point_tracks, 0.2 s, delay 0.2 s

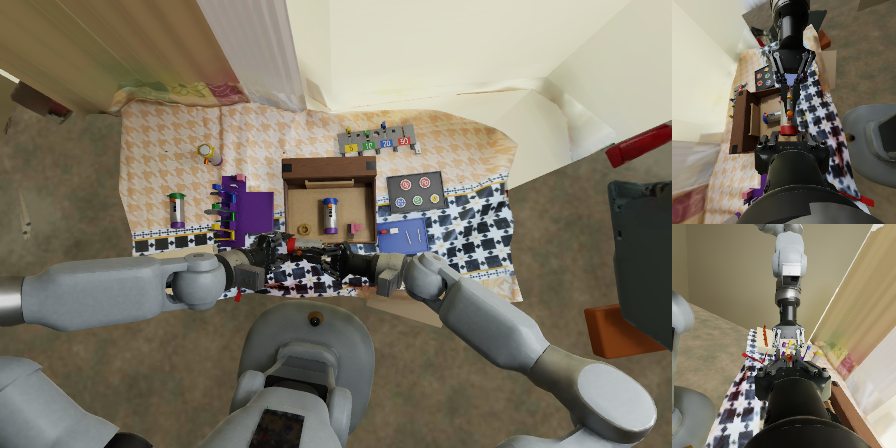R -82 68 883, -93 -16 32, 8 -96 -26, 10. L -111 51 937, 49 -18 85, -7 97 24, 46. Camera 1082, 0 -11 -99
0: (349.1, 262.9, 0.844)
1: (300.7, 258.9, 0.887)
2: (301.4, 246.7, 0.879)
10: (260.1, 256.6, 0.834)
11: (291.2, 256.9, 0.945)
12: (292.3, 231.8, 0.929)

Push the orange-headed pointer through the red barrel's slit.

0: (349.3, 262.3, 0.849)
1: (301.3, 256.3, 0.890)
2: (301.7, 248.3, 0.885)
10: (260.1, 256.7, 0.834)
11: (291.7, 248.3, 0.939)
12: (292.0, 240.7, 0.934)
